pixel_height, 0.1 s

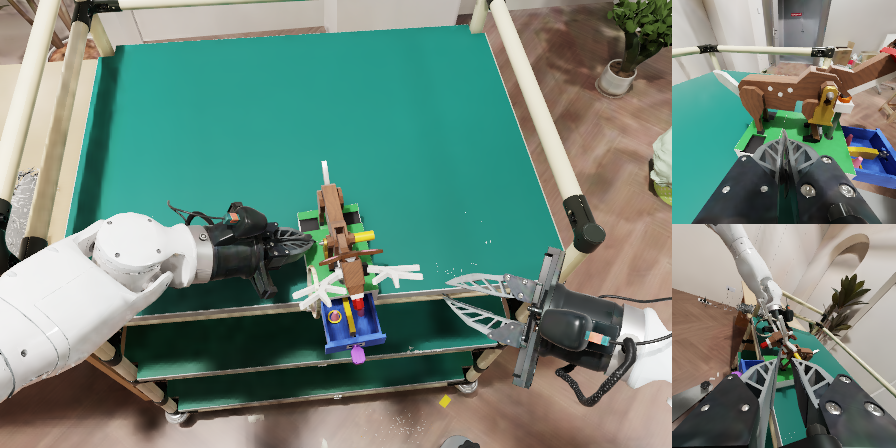R 134 547 235, -87 26 41, 26 -47 84, 19. L -42 679 370, 81 47 34, 39 1 -92, 0. Camera 746, 1 86 51, 100 -1 0

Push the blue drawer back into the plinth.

R442316176489513509511 L305244065500500500500
